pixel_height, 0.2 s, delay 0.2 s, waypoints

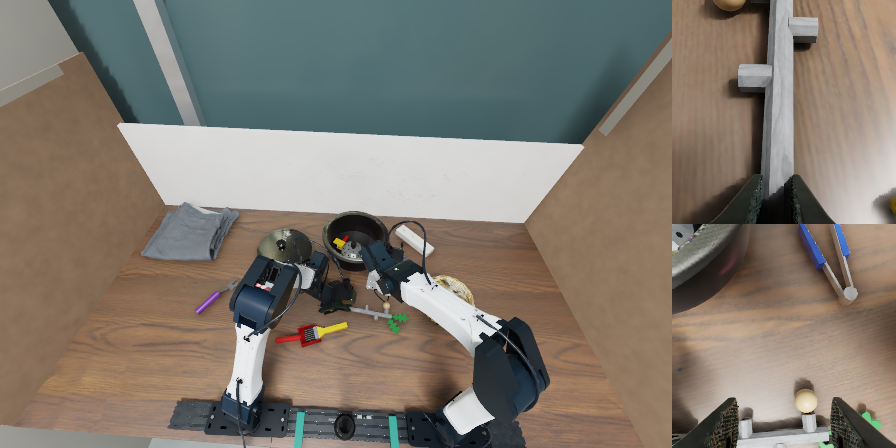R 169 724 428, 18 82 54, 96 -3 -28, 41. L 60 867 403, 75 65 -14, -20 1 -98, 14. Camera 882, 2 74 67, 100 -2 0

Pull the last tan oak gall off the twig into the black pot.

R387294113495491503501 L345310000500499508486
